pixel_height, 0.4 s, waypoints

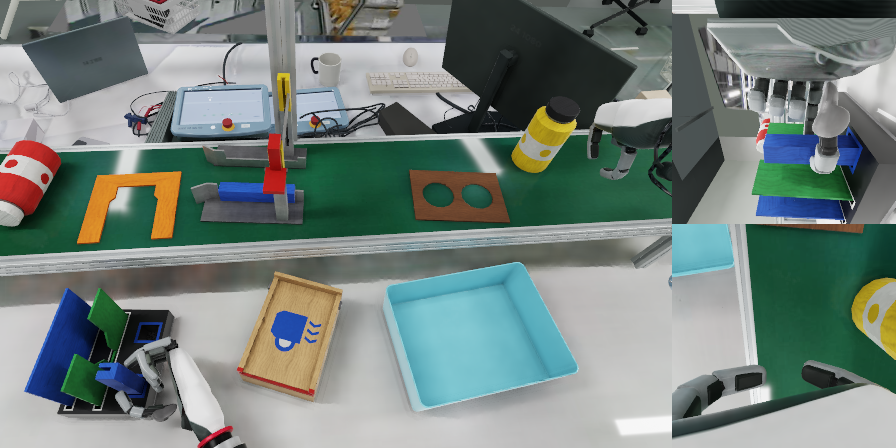R 513 506 496, 0 100 0, -7 0 100, 27, tips -26 97 207, -25 143 210, -33 93 138, -54 91 136, -77 93 132. L -325 732 155, -99 13 0, 0 0 100, 37, tips 5 101 200, 7 157 201, 21 107 130, 41 110 127, 63 116 119. Camera 825, 4 83 56, 100 -5 0

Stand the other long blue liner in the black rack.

R599162318500500500514t500498501i500502501m500500500r500500500 L131379095500500500511t500499500i500501500m500500500l500500500
